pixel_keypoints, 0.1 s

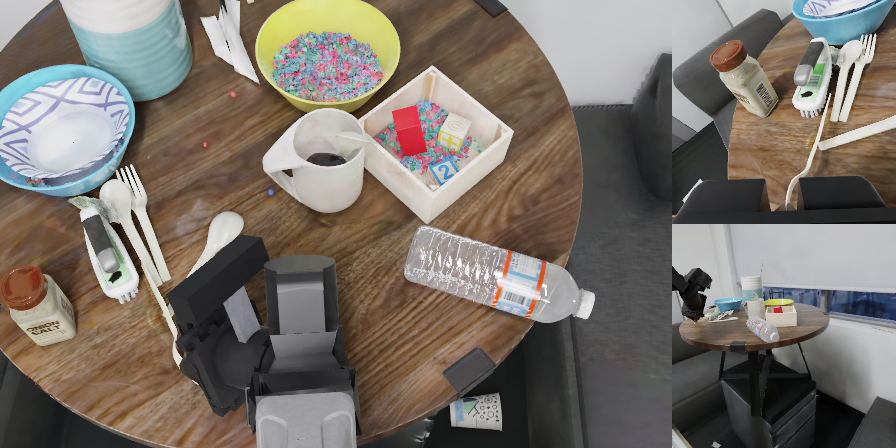R -144 145 744, -77 -9 63, 58 -52 64, 0. Camera 761, 0 -49 -87

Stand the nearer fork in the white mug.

R463782442369749458380731454
